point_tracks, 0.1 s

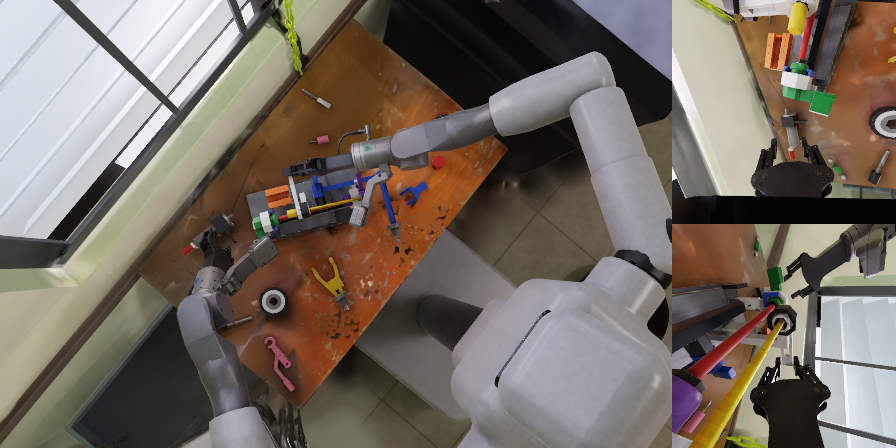R -94 -106 1181, -96 16 24, -24 0 -97, 23. L -242 39 1193, -7 -46 88, 47 77 44, 43. Camera 1330, 1 -7 -100
0: (346.3, 161.6, 1.152)
1: (293.7, 173.4, 1.202)
2: (287.2, 171.7, 1.160)
10: (213.6, 273.4, 1.087)
11: (228.5, 253.7, 1.207)
12: (211.7, 231.0, 1.179)

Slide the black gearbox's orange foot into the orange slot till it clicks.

0: (346.4, 161.6, 1.152)
1: (293.7, 173.4, 1.201)
2: (287.2, 171.7, 1.161)
10: (202.6, 275.0, 1.110)
11: (219.2, 257.4, 1.231)
12: (201.3, 235.2, 1.205)
